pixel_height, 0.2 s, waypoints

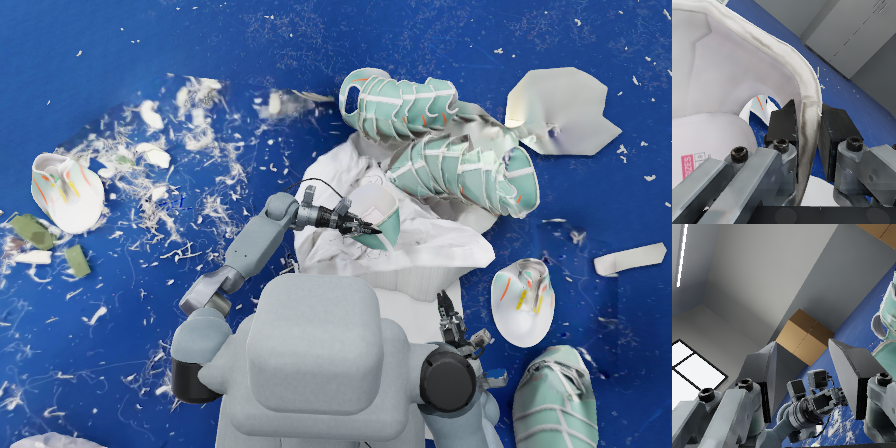R 275 1068 189, -30 -26 92, 51 77 39, 36. L 137 1205 408, 97 8 -21, -12 -63 -77, 12. Camera 1517, 1 94 33, 100 -1 0

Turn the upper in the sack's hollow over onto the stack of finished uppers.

R442296449500500500499 L386235346490502486488
